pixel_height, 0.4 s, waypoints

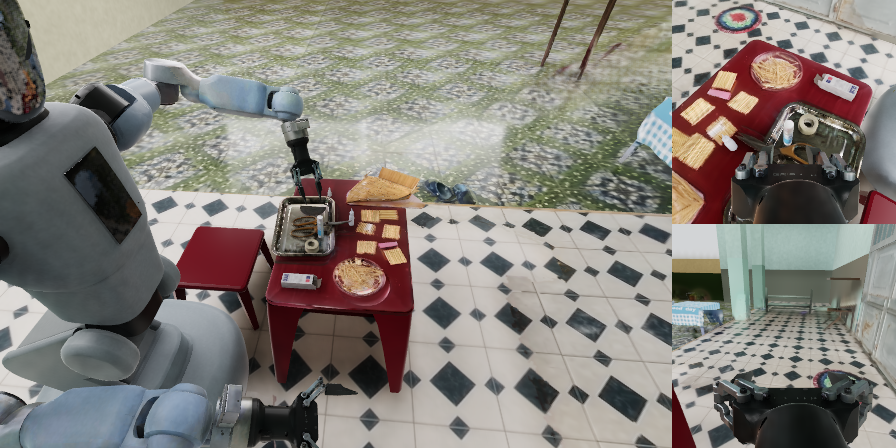R 41 667 216, 96 26 6, 7 -2 -100, 103. L -75 704 879, 24 82 -51, -91 0 -42, 47. Camera 827, 0 68 74, 100 0 0

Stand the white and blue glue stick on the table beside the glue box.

L321226051500500500499
